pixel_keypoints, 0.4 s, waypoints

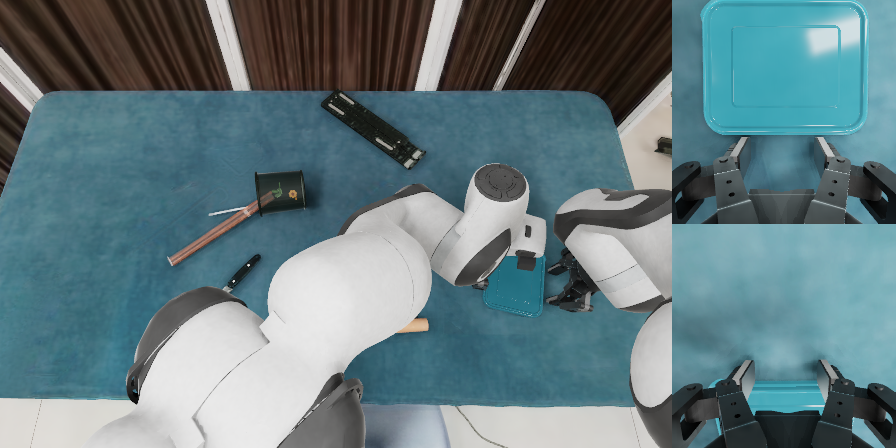R 436 121 879, -20 37 91, -23 88 -41, 53. L 293 87 894, 21 44 87, -24 89 -39, 53. Camera 868, 0 -41 -91

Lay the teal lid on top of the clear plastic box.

R755562502713560503711615501 L655530494647594492651540496
